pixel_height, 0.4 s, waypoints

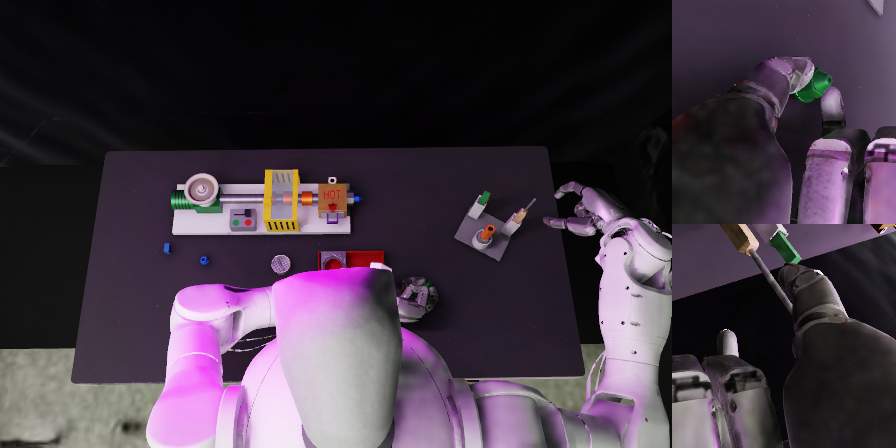R 478 1069 429, -45 86 24, -51 -2 -86, 54, tips -55 -62 202, -52 -126 202, -28 -77 98, -6 -78 91, 12 -85 82. L 217 1233 303, 67 31 68, 73 -6 -69, 15, tips -43 85 193, -44 110 194, -26 79 99, -6 81 93, 13 87 83. Camera 1262, 0 94 35, 100 0 0

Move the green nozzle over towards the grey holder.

R556210193500500500502t500499500i500500500 L427286022500500500485t500500500m500500500r500500500
